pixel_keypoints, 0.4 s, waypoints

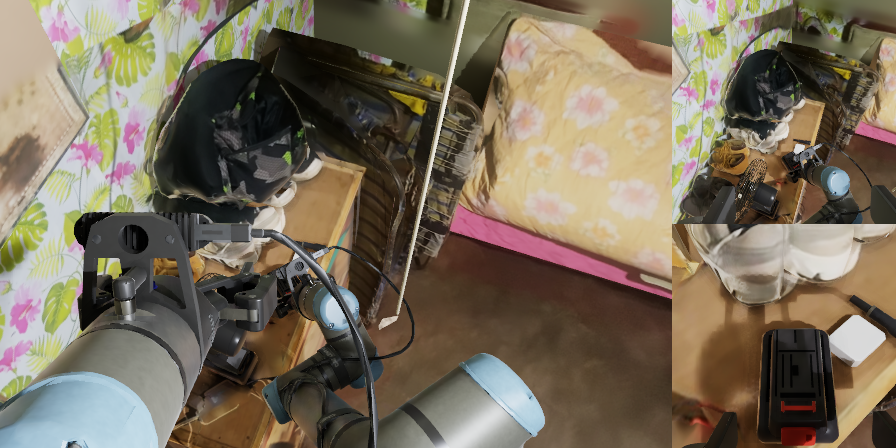R -92 151 1347, -31 -1 95, 86 -44 27, 88. L -126 44 557, 0 -24 97, 100 0 0, 87. Camera 1313, 0 -52 -85

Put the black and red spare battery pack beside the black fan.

R462603556429611552472578552 L330649500423572500307571500
